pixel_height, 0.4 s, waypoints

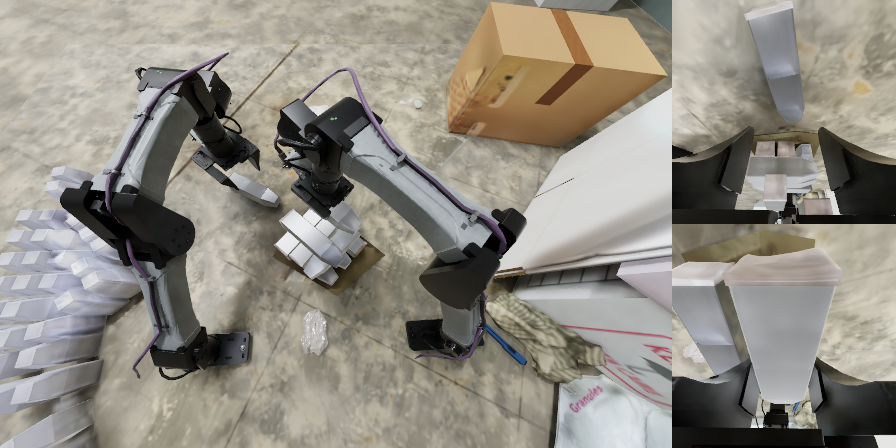R -1 446 219, -15 98 12, 64 0 77, 49. L -250 487 339, -7 99 7, 62 -1 79, 79. Camera 613, 3 93 37, 100 -3 0

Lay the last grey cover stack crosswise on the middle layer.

R331208167500500500486 L247179097499482501501
